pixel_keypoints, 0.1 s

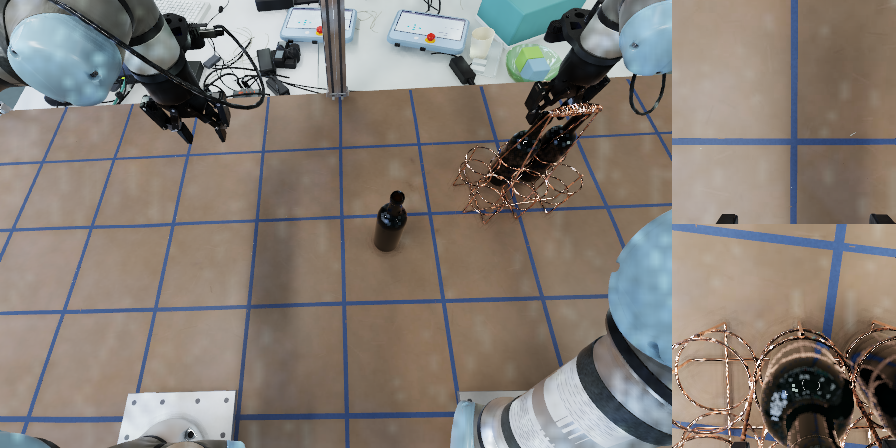R 457 -234 682, 4 41 91, 99 -16 3, 64. L -250 -167 599, 5 41 91, 100 -4 -4, 63. Camera 792, -5 -41 -91

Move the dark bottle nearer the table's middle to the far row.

R762235420702321433738312433 L339295500393369500350372500
